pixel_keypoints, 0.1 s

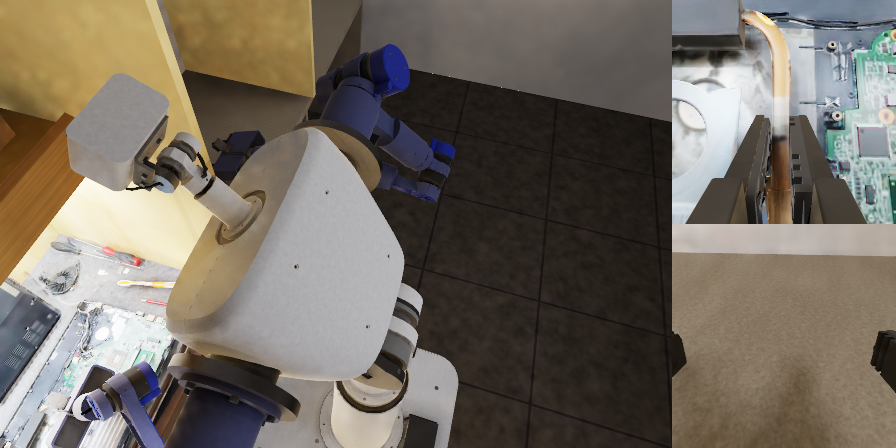R -355 -190 1316, -88 -4 48, 31 -80 50, 82. L -548 383 970, -59 32 74, 24 -81 53, 8. Camera 1058, 0 -55 -83

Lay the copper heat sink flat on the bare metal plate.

R408398500366420500383380500 L250774507241769504237783508
